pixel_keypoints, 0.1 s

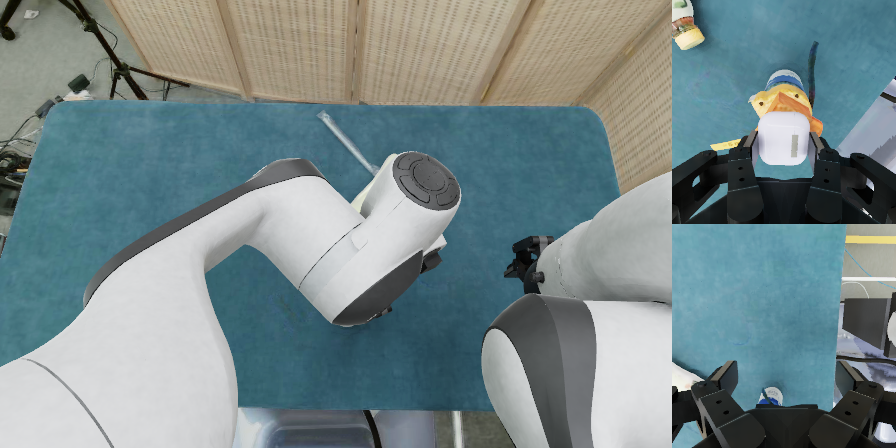R 239 111 535, 2 36 93, -1 93 -36, 85. L 24 106 660, -18 45 88, 44 83 -34, 42. Camera 855, 0 -37 -93

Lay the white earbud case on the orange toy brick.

L533557500529640490501556510
